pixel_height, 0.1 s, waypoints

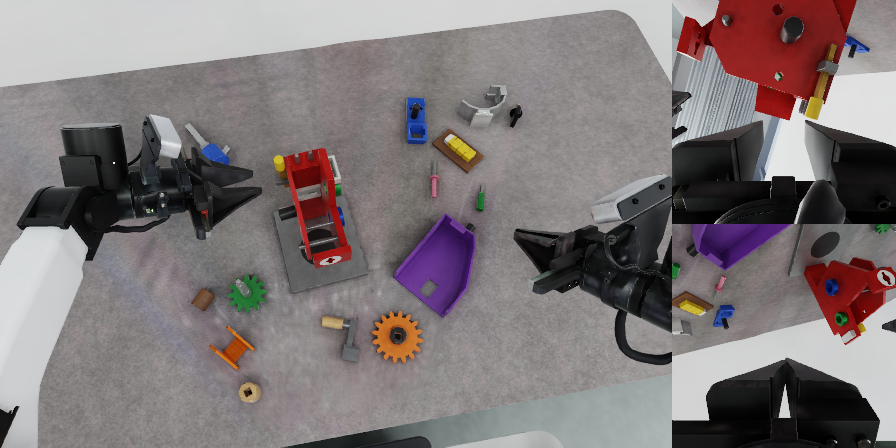R 222 485 187, -53 58 61, -85 -36 -40, 0. L -117 520 277, 90 33 30, -40 30 87, 33. Camera 748, 0 92 39, 100 0 0

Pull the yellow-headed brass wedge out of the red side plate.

R525237263501500498500 L242170220529513498501
